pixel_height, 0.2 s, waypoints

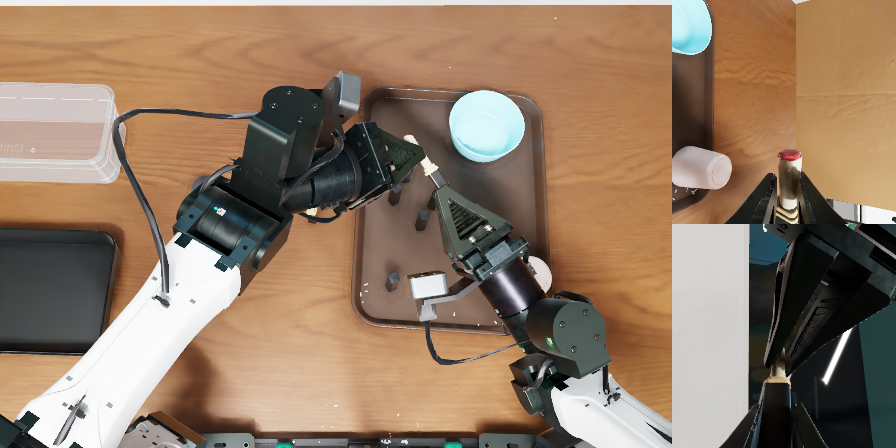R 123 623 255, -57 -29 77, 3 -94 -34, 14. L 85 602 293, 84 38 38, 42 -90 -4, 9. Camera 908, 0 94 34, 100 0 0

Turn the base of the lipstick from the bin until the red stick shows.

R446196286466481545486 L413157306500500500493
